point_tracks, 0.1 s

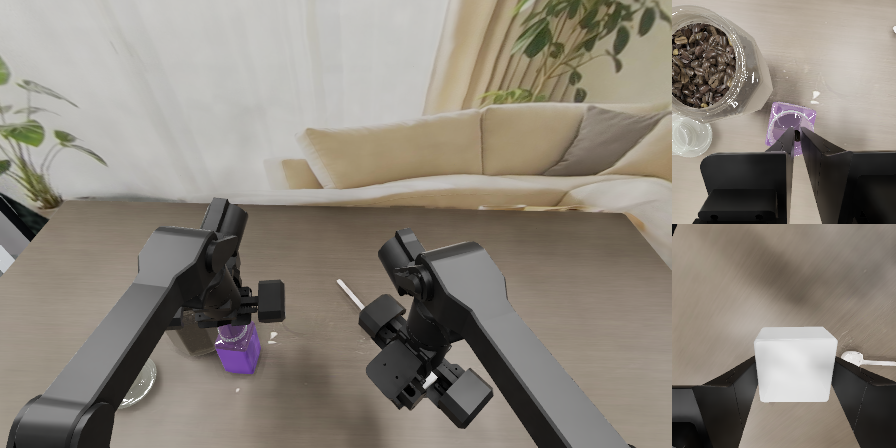R 111 222 528, -2 72 70, -64 -55 54, 54. L -175 160 605, -5 52 85, 99 -5 9, 4. Camera 686, 2 -72 -70
0: (428.1, 334.5, 0.445)
1: (431.4, 395.6, 0.508)
2: (393.7, 356.7, 0.548)
10: (215.4, 293.4, 0.503)
11: (239.5, 318.3, 0.606)
12: (224.8, 319.4, 0.604)

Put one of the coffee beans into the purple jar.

0: (428.2, 334.6, 0.445)
1: (420.3, 384.2, 0.520)
2: (403.6, 367.0, 0.537)
10: (213.8, 293.1, 0.504)
11: (237.3, 318.3, 0.607)
12: (224.8, 319.3, 0.605)
